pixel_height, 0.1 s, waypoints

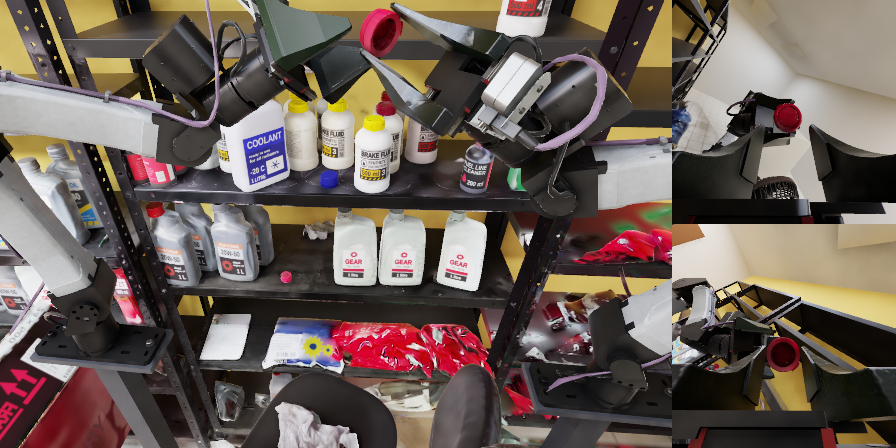R 50 86 434, -79 -60 -8, 57 -78 24, 47. L 17 96 458, 83 -55 -10, -48 -60 -63, 62. Camera 460, -1 59 81, 100 1 0

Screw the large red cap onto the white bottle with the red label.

R394030381500500503455 L353043364500500501499
